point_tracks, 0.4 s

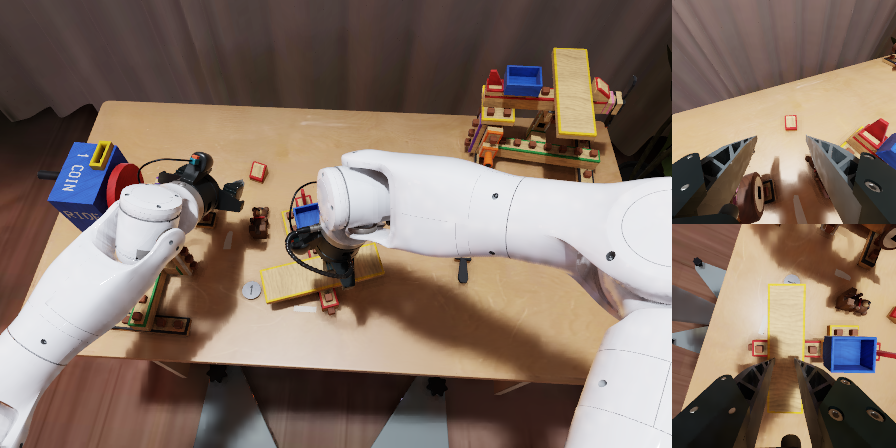R -18 67 780, -19 41 89, -25 -90 36, 23. L -212 -86 844, 18 -37 91, 94 35 -5, 58. Camera 829, 0 -47 -88
0: (339.6, 236.1, 0.673)
1: (328.8, 274.5, 0.773)
2: (322.7, 251.3, 0.788)
10: (192.6, 198.4, 0.735)
11: (242.2, 185.5, 0.843)
12: (203.6, 171.1, 0.846)

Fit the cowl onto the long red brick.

0: (339.5, 236.1, 0.673)
1: (328.7, 274.6, 0.772)
2: (322.6, 251.2, 0.788)
10: (207.2, 193.2, 0.779)
11: (254.6, 184.4, 0.886)
12: (218.0, 171.9, 0.894)
